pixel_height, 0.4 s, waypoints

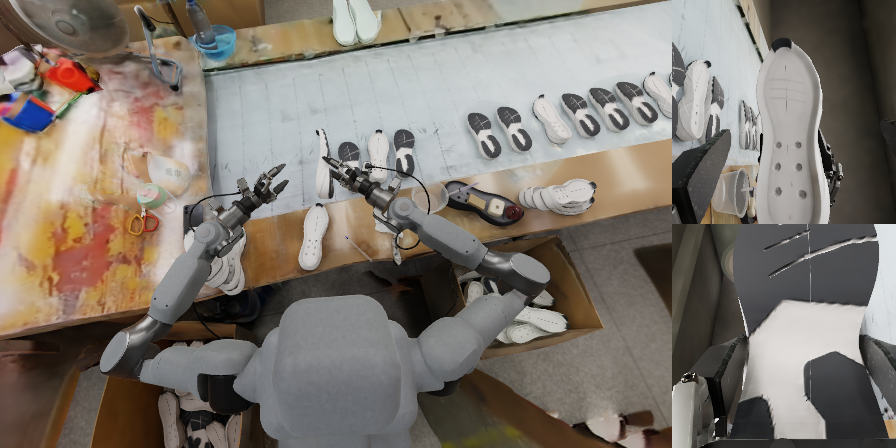R -35 868 549, -80 8 59, 12 99 2, 72. L -157 851 507, 69 5 72, 5 -100 2, 90. Camera 1119, 0 93 37, 100 0 0

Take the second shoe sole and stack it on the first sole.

R326165265498500514481 L296179263500500494501
